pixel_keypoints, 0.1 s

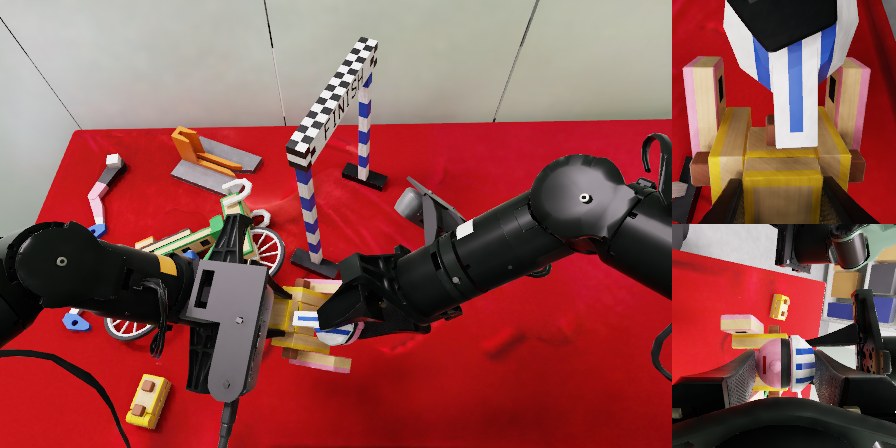R 12 91 451, -74 47 49, -65 -32 -69, 44. L -64 92 488, 59 31 74, -16 95 -27, 31. Camera 693, -4 -52 -85

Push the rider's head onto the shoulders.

R614562505514643471501636539 L342594497438649503442620486
